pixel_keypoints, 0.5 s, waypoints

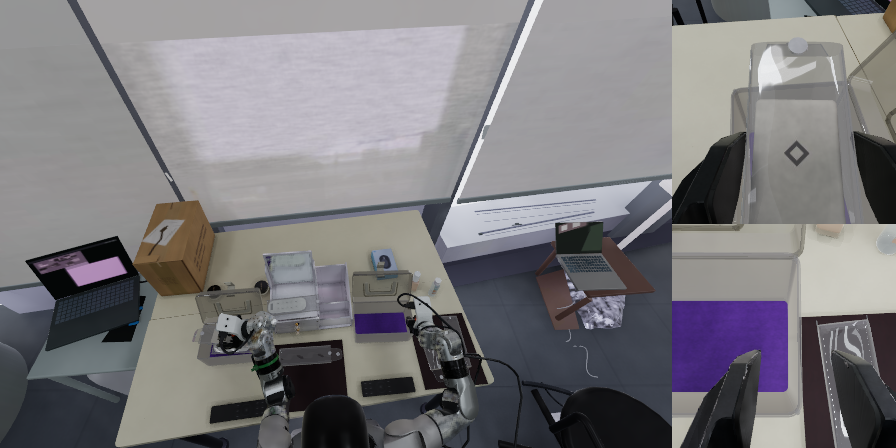R 255 309 980, -2 2 100, 100 -2 2, 37. L -350 341 926, -86 31 42, 3 -78 63, 55. Camera 1071, 0 -65 -76

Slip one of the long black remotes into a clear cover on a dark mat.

R590661499571642500586641499 L411645513386646503382675515
